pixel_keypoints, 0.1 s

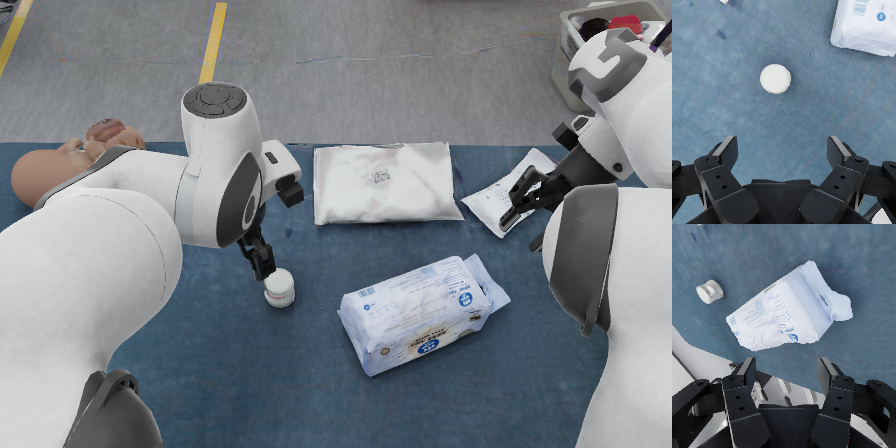R 287 14 1029, -60 68 42, 80 52 30, 56. L -133 43 1002, -1 55 84, 55 70 -46, 80. Camera 1068, 0 -56 -83

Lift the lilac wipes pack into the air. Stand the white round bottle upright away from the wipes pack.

R734416553668489529695517539 L414470530443572528403505526
